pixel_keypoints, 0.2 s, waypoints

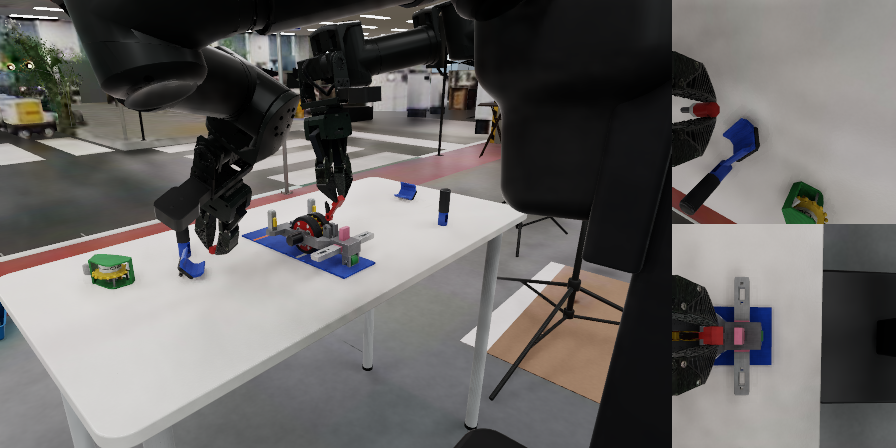R 2 -56 915, 13 97 22, -68 25 -69, 18. L -223 42 827, -27 64 72, -84 -53 15, 14. Camera 403, 0 -94 -34

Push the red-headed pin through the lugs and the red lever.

R493371499504458493498461507 L409471509400529511407537512
